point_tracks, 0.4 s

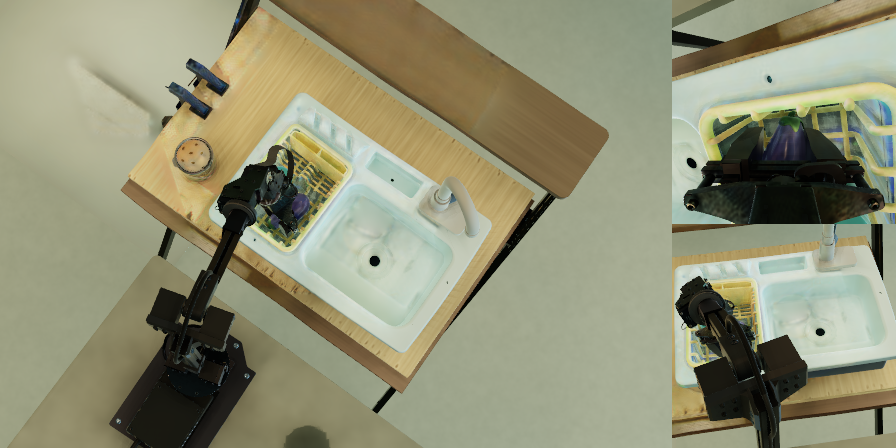R -90 -11 1460, 16 37 91, -64 -67 39, 36. Camera 1473, 1 -18 -98
0: (263.4, 187.4, 1.350)
1: (291.4, 228.8, 1.449)
2: (270.5, 206.2, 1.470)

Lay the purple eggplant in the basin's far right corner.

0: (266.3, 181.5, 1.301)
1: (293.0, 223.5, 1.401)
2: (274.3, 202.8, 1.420)
